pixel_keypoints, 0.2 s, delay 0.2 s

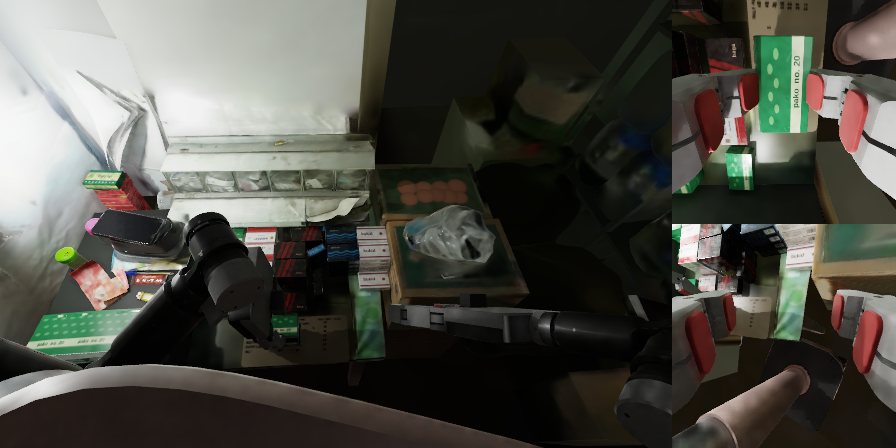R 173 189 686, -44 16 88, 90 13 42, 106. L -138 246 771, 9 56 82, 1 82 -57, 45. Base. Head 12 54. Camera 878, 0 -58 -82

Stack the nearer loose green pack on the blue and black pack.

R623639500 L431631521442676518445636518 B500500500 E500500
